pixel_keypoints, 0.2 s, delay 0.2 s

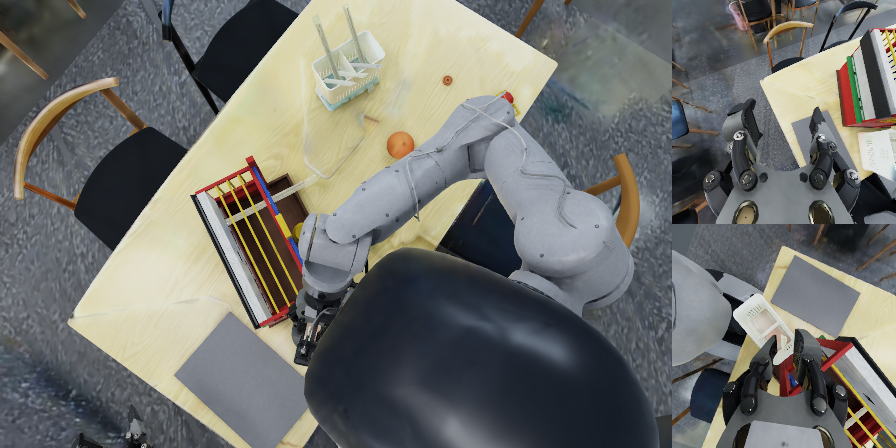R -48 208 952, -19 75 64, -97 -23 -3, 22. L -359 320 838, -43 -65 62, 86 -50 8, 69. Camera 1179, 0 -16 -99

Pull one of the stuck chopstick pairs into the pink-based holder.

R485604499486674499461665498 L290885500302776500251822500
